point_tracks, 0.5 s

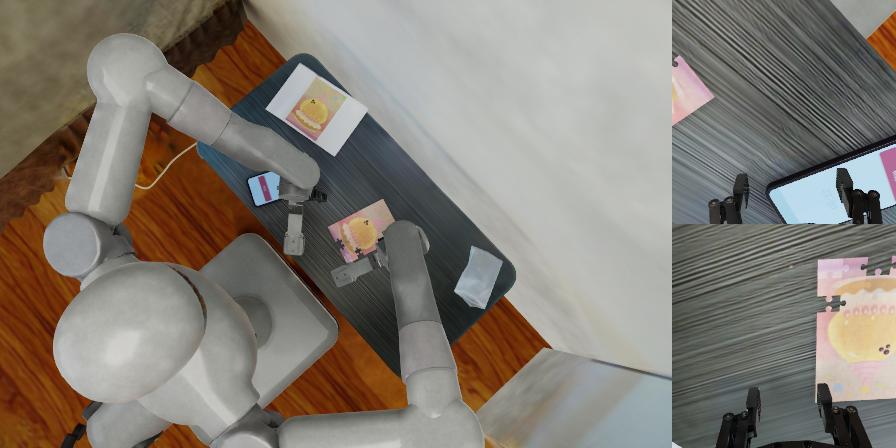R 124 74 1259, 0 12 99, -46 -88 11, 45. L -77 -61 1295, 0 12 99, -100 -5 1, 69. Camera 1330, 0 -13 -99
0: (395.1, 252.1, 1.139)
1: (396.3, 268.2, 1.255)
2: (383.0, 243.5, 1.262)
10: (300.0, 188.7, 1.176)
11: (284.7, 197.3, 1.295)
12: (322.2, 199.2, 1.295)

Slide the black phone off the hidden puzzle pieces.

0: (395.0, 252.2, 1.139)
1: (396.1, 268.2, 1.255)
2: (383.0, 243.7, 1.262)
10: (287.6, 191.0, 1.179)
11: (273.5, 203.2, 1.298)
12: (310.8, 197.5, 1.299)
